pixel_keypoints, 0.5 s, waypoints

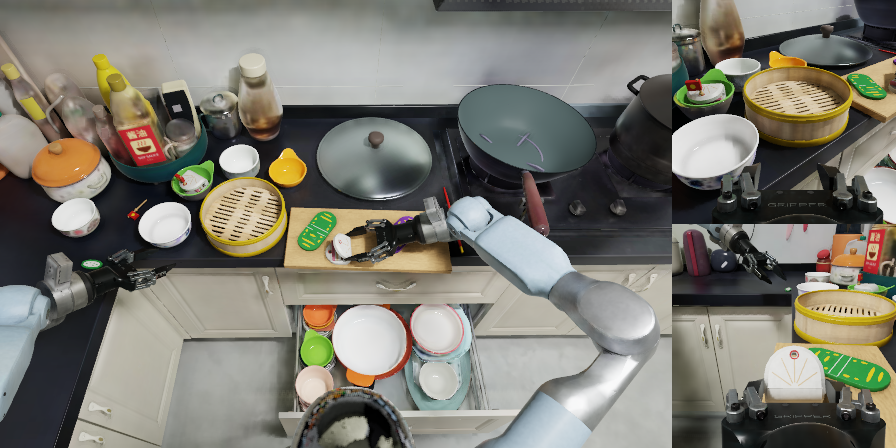R 27 57 990, -93 24 27, -4 -81 58, 66. L -400 79 936, 53 -25 81, 78 51 -35, 62. Camera 891, 0 -58 -82

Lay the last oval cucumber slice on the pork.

R558518500512546512511523488 L251594493313570502285547496
